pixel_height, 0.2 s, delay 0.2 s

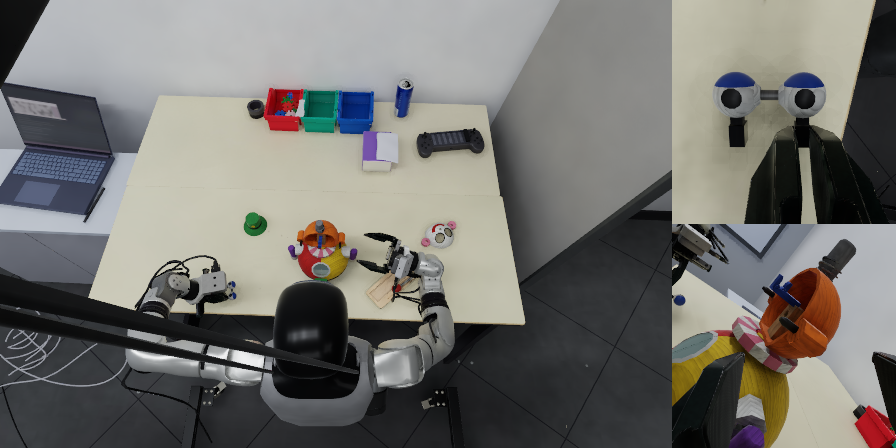R 52 880 395, -96 -20 20, 28 -63 72, 64. L -320 1010 315, 48 87 10, 19 1 -98, 7. Camera 1058, -2 88 47, 100 2 0

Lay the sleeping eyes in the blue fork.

R365249178500500500501 L223297049500499499493
